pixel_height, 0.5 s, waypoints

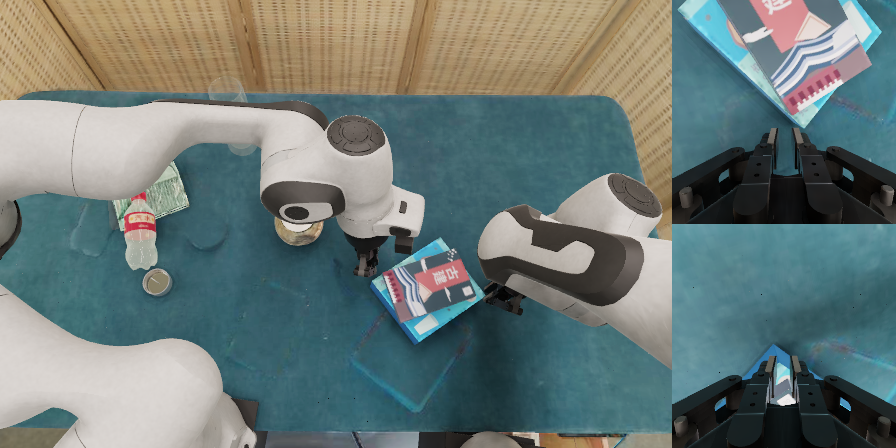R 286 798 181, -20 97 -14, -26 -19 -95, 14. L 69 797 236, 13 97 -21, -23 -17 -96, 14. Camera 871, 1 93 36, 100 -1 0

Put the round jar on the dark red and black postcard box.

R497297079498499501501 L371265081497503500501
